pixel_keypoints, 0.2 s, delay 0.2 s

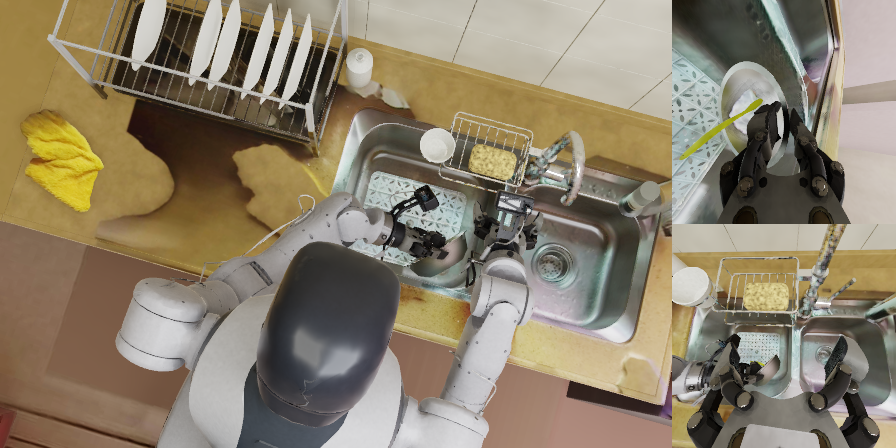R 343 -29 1674, 18 -69 70, 97 23 -2, 121. L 235 62 1871, 87 32 38, 22 45 -87, 11. Camera 1831, 0 -15 -99

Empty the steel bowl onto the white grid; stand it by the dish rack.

L559506499605533502601528497
